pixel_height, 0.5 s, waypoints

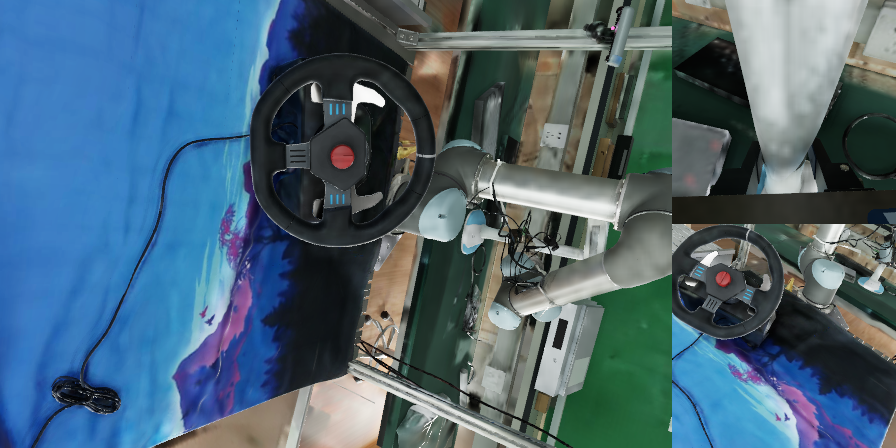R 1489 436 -549, 83 53 15, 17 1 -99, 36. Camera 577, 75 58 -33, 61 -79 0

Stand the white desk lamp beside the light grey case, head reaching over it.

R511238135500500500464
